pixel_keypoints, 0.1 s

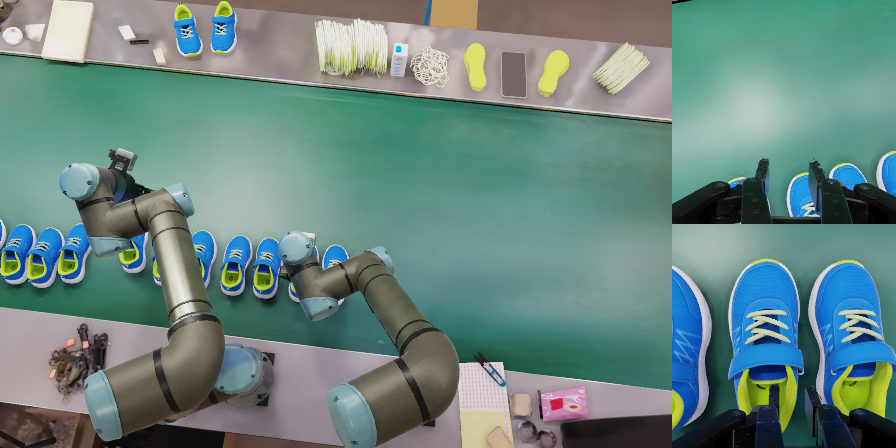R -74 155 1703, 6 33 94, 99 11 -10, 24. L -481 -82 1596, 13 1 99, 93 35 -12, 35. Camera 1714, 0 -32 -95

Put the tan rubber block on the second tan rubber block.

R467566491456581492486587490 L286446500319458500297444500
